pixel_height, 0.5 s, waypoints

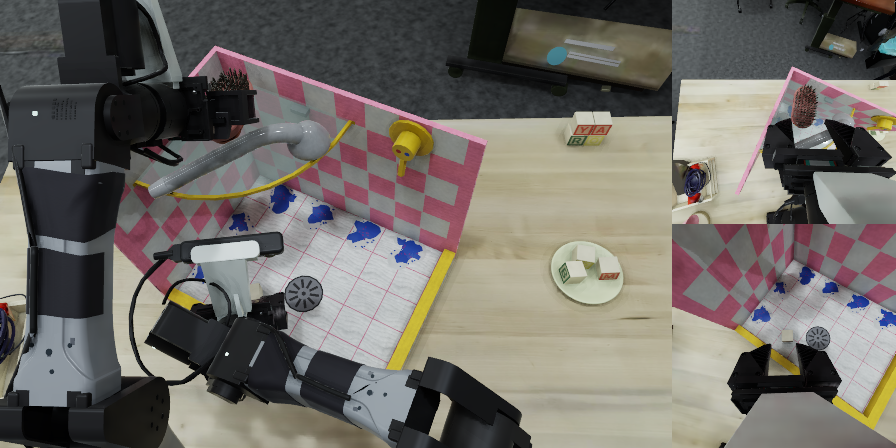R -203 762 300, -14 71 69, 99 6 14, 53. L -197 493 454, 16 72 68, 99 -11 -12, 73. Camera 843, -7 87 49, 100 7 0

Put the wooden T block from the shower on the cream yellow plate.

R251295035500524493501 L209108350500500500499
